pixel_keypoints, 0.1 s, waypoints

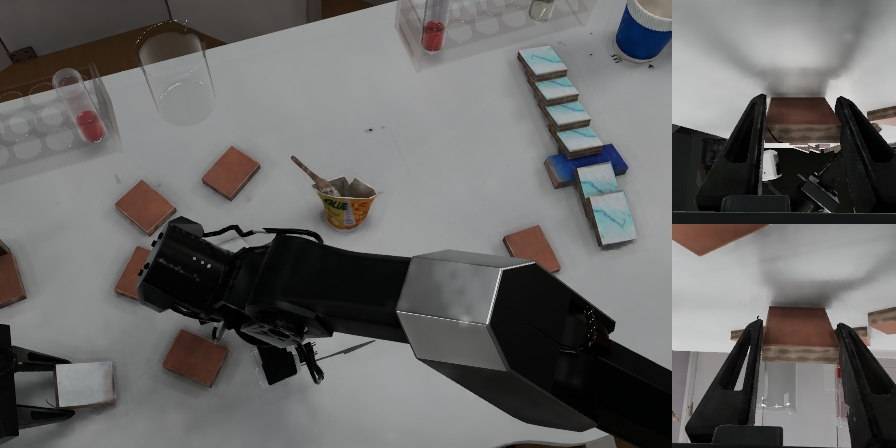R -105 45 762, -26 -15 96, -91 37 -19, 43. L -273 163 717, 58 22 78, -25 -87 43, 43. Camera 741, 0 -44 -90

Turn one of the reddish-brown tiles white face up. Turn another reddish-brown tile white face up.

R418609522431565521380596523 L125738508224712511229795513
